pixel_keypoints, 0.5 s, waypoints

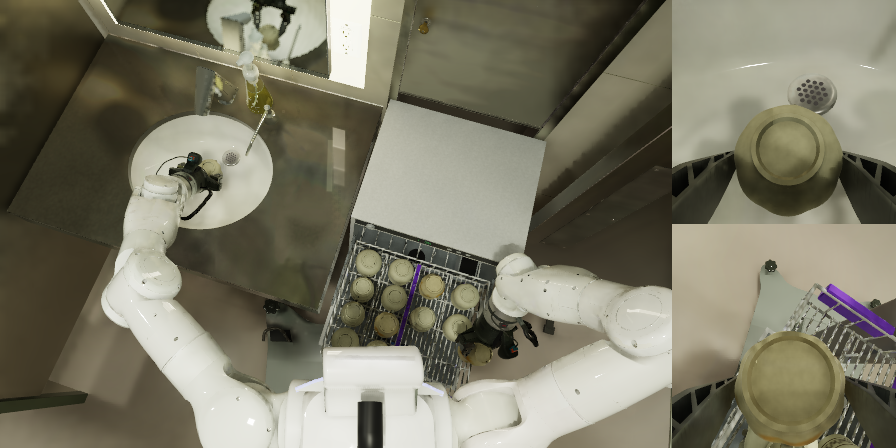R 350 313 1115, -10 69 72, -95 14 -27, 64. L -374 -150 1328, 14 -32 94, 95 31 -3, 66. Camera 1135, -1 -31 -95

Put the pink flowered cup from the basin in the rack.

R664654503653696495626689503 L351441442383435446359420448
